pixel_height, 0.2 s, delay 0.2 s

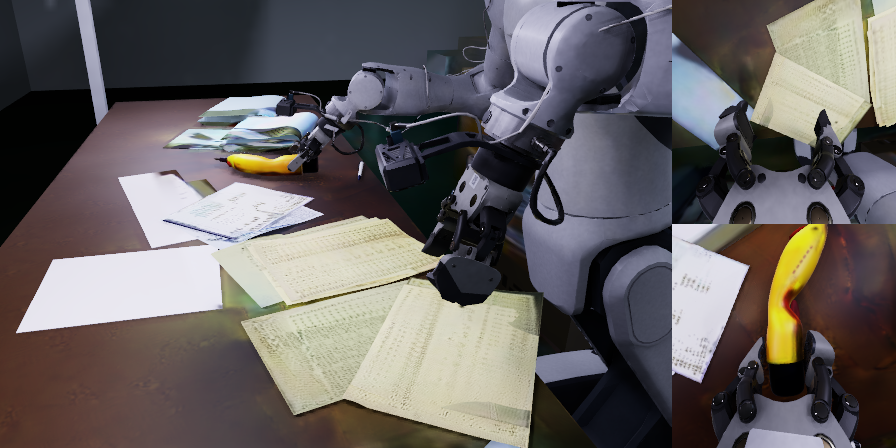R -100 399 1253, -69 72 5, 8 0 100, 51. L 111 282 514, -40 91 -3, -7 0 100, 85. Camera 433, 0 40 91, 100 0 0

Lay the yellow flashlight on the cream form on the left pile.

R292141105505472507459 L432263153499514504501
